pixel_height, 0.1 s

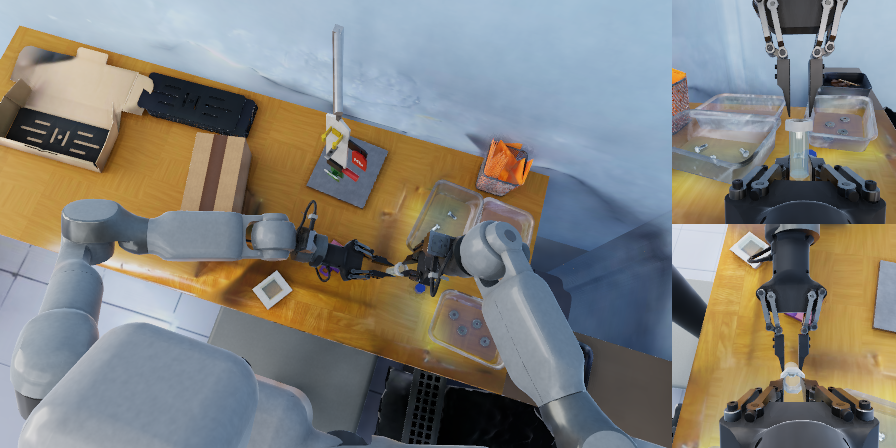R 148 1142 230, -36 93 7, 17 -1 99, 22. L 126 1196 235, 92 36 -16, -17 0 -98, 22. Camera 1282, 0 96 28, 100 0 0

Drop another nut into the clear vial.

R410267150499501499505 L392271087500500500478
